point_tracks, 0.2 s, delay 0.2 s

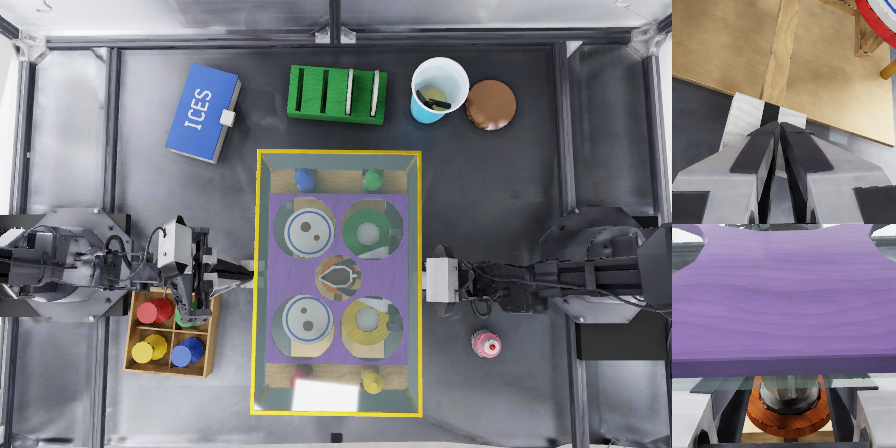R 14 80 703, -100 -2 8, 2 -100 9, 33. L -151 88 774, 86 10 49, 15 89 -44, 0. Camera 865, -1 -9 -100
0: (424.8, 278.6, 0.694)
1: (344.7, 294.1, 0.701)
2: (345.4, 259.3, 0.705)
10: (171.7, 272.9, 0.715)
11: (246.5, 282.0, 0.769)
12: (245.8, 270.8, 0.778)

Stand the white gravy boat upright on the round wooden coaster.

0: (441.6, 278.7, 0.682)
1: (360.1, 291.5, 0.689)
2: (360.5, 262.3, 0.693)
10: (171.7, 272.9, 0.715)
11: (246.6, 282.0, 0.769)
12: (245.9, 270.8, 0.778)
